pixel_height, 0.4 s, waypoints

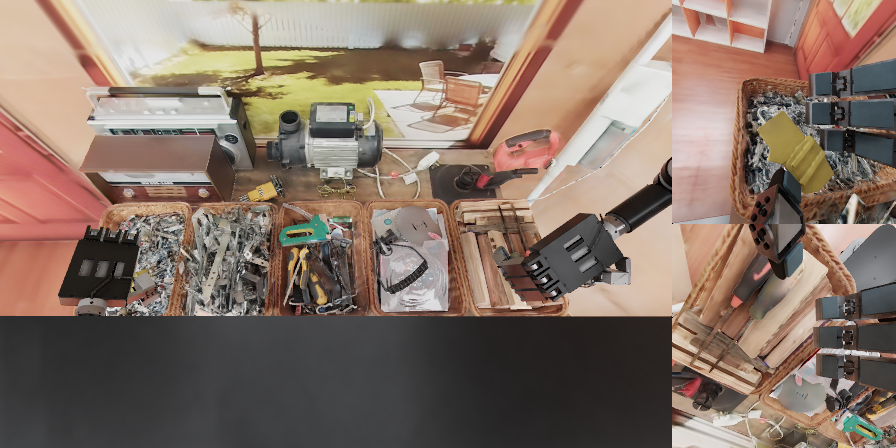R 452 695 232, 7 90 42, 100 -5 -6, 44, tips -113 -63 132, -110 -112 131, -86 -132 133, -63 -152 126. L -458 718 216, -35 92 -19, -69 -11 71, 34, tips -111 63 133, -114 119 130, -77 122 129, -55 141 122. Base. Head 0 63. Camera 864, 1 89 45, 100 -1 0

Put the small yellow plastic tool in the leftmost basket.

R532272169500500500499t500499499i500500500m500500500r500500500 L119281148504508496498t500500500i500500500m500500500r500500500 B500500500
